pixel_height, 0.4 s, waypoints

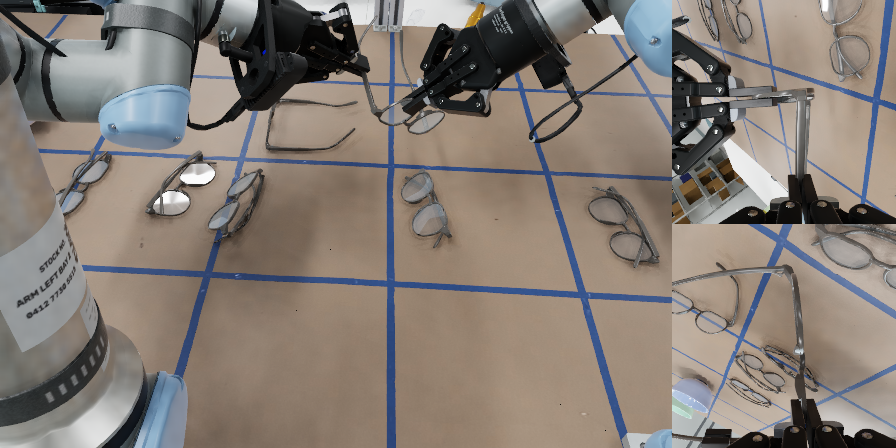R 100 394 593, -73 68 5, 30 39 -87, 4. L 32 365 635, 75 54 38, -63 76 17, 4. Camera 572, 1 72 70, 100 -1 0

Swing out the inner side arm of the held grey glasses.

R413103178494506500496 L355064211506494498516
